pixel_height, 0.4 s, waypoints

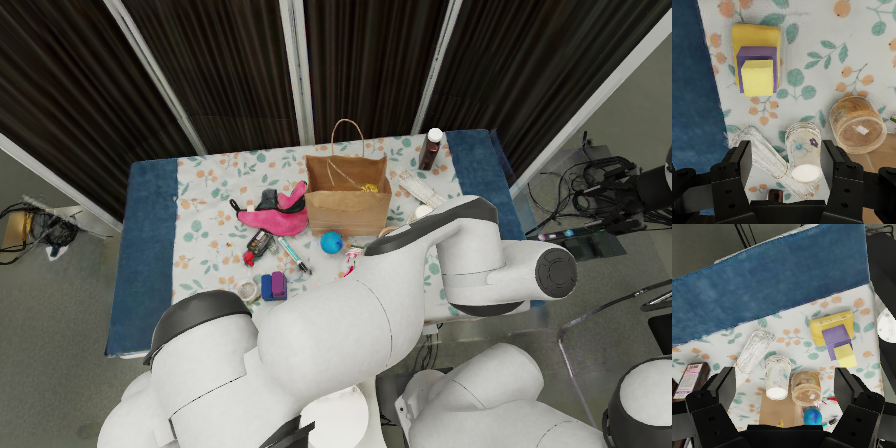R 522 731 338, -41 91 10, -23 0 -97, 70. L 281 815 256, -4 93 36, -99 1 -12, 50. Camera 1045, -2 92 39, 100 2 0

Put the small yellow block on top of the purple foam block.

R591209315500500500501 L467264227496501498500
